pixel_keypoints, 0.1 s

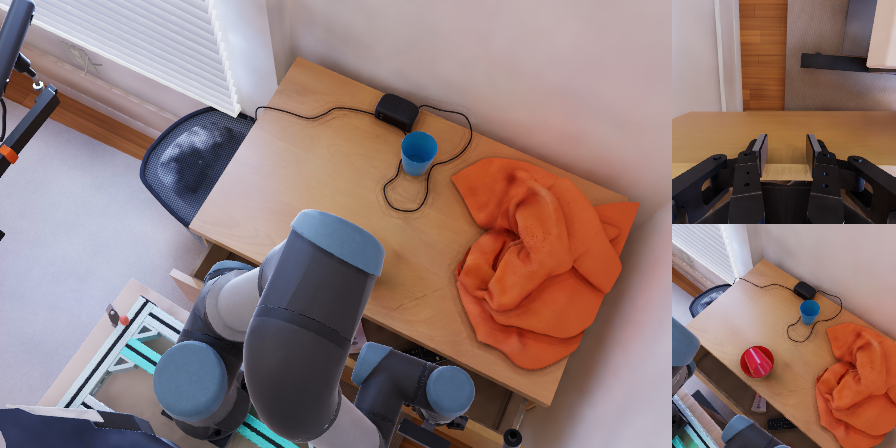R 181 373 1328, 0 39 92, -89 -42 17, 35. Camera 1323, 0 -38 -93

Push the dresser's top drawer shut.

R603758506605778506583761505
